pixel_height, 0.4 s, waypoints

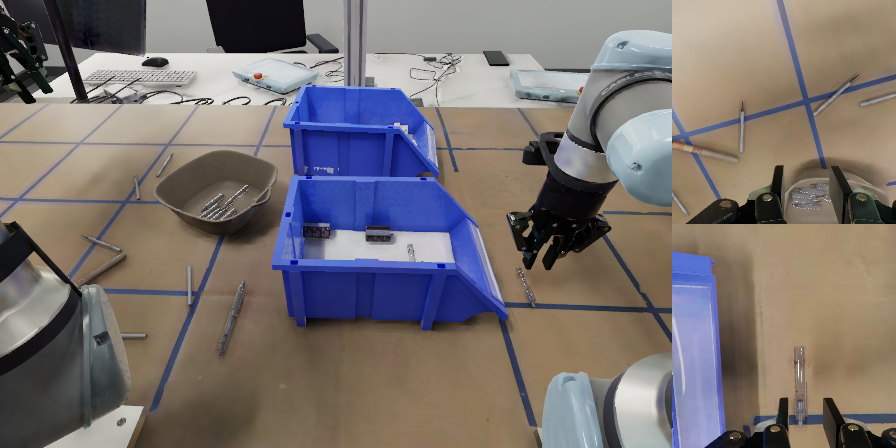R 306 441 403, 0 100 1, 100 0 -6, 27. L -508 254 626, 23 97 -2, 31 -6 95, 34. Camera 508, -1 67 74, 100 2 0

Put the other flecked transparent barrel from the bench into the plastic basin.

R528283015500496500499 L036092254500500500499
